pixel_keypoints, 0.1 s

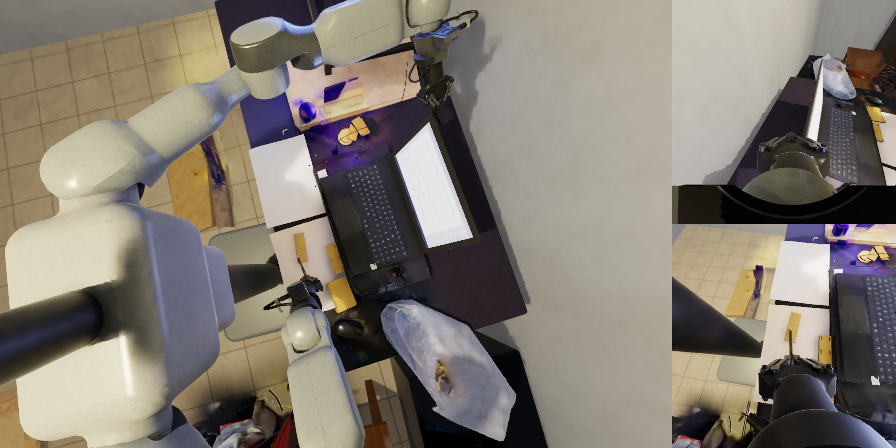R -96 167 900, -12 -19 97, 91 -41 3, 7. L 286 -274 774, 38 64 67, -81 57 -8, 0. Camera 989, 0 -13 -99

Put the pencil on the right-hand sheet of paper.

R463609543460588538466585538 L605313482608378484614372484
